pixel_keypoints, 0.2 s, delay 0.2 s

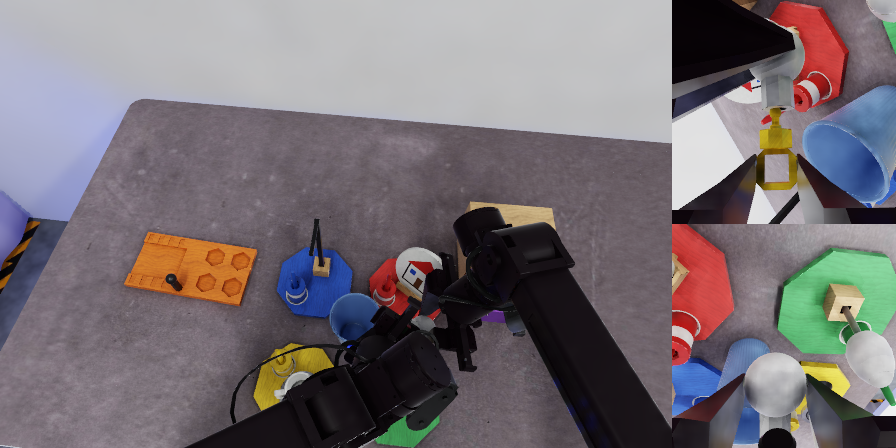R 137 157 659, -37 53 76, 0 82 -57, 39. L 72 141 625, 22 -27 94, -50 79 35, 25. Camera 782, -1 -51 -86

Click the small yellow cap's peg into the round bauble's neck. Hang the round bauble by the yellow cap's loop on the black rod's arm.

R636605500585631495589676503 L530716494536656492549631498
